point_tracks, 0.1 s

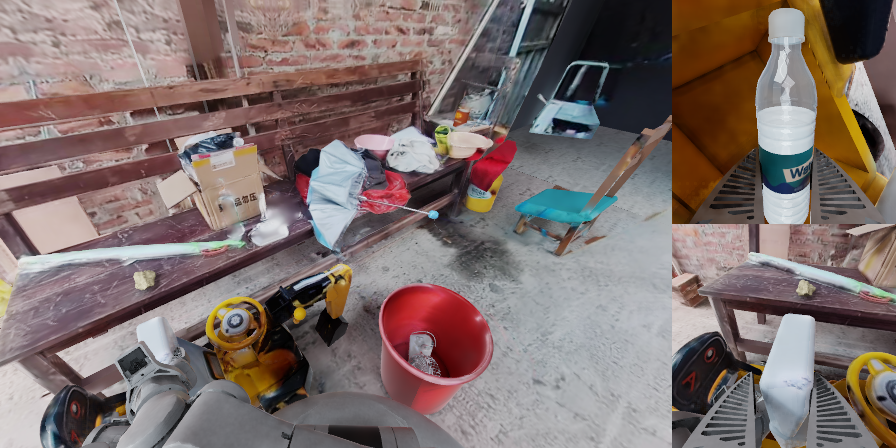R -384 310 589, -56 16 82, 68 -47 56, 75. L -434 546 795, -9 42 90, -1 -91 42, 66. Base. Camera 1059, 0 -80 -59
0: (160.8, 384.2, 0.491)
1: (135.1, 384.2, 0.562)
2: (181.2, 350.5, 0.616)
10: (168.9, 419.4, 0.687)
11: (191.1, 393.0, 0.813)
12: (184.7, 428.1, 0.777)
base: (0.000, 0.000, 0.000)

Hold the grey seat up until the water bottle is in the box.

0: (160.7, 384.4, 0.491)
1: (136.0, 383.4, 0.563)
2: (180.4, 351.1, 0.614)
10: (169.4, 418.5, 0.691)
11: (191.0, 401.3, 0.808)
12: (187.9, 420.2, 0.787)
